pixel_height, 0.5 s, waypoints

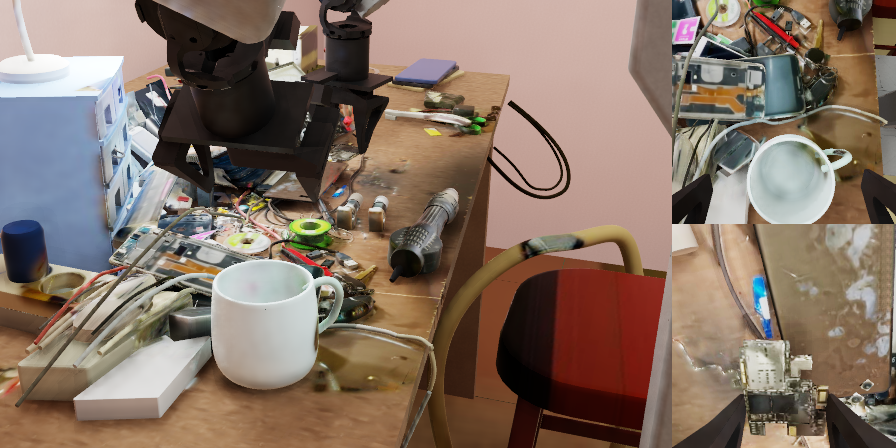R 13 384 1169, -1 100 0, -87 -1 50, 47. L -62 268 707, 12 85 51, 97 1 -25, 89. Camera 439, 0 40 92, 100 0 0

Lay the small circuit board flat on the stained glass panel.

R312150053500467501488 L261183171
